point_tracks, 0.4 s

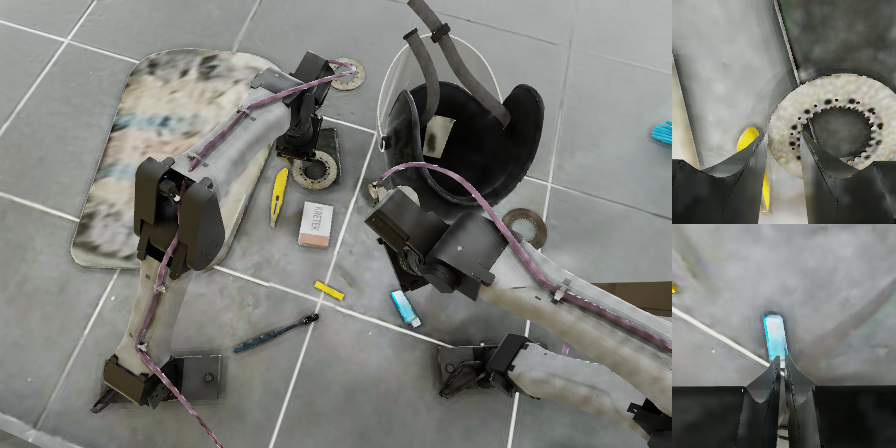R 124 86 623, -9 7 99, 92 -37 11, 3. L -82 -139 772, -1 7 100, 98 21 -1, 24. Camera 728, 2 -30 -95
0: (430.3, 278.5, 0.504)
1: (400.4, 275.0, 0.622)
2: (411.9, 270.1, 0.625)
10: (292.3, 144.2, 0.652)
11: (308.3, 162.8, 0.772)
12: (288.6, 158.5, 0.772)

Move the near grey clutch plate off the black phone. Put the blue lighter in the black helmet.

0: (435.7, 290.7, 0.504)
1: (400.7, 286.7, 0.621)
2: (418.2, 278.7, 0.625)
10: (279.0, 148.8, 0.597)
11: (294.9, 163.1, 0.717)
12: (285.4, 161.2, 0.718)
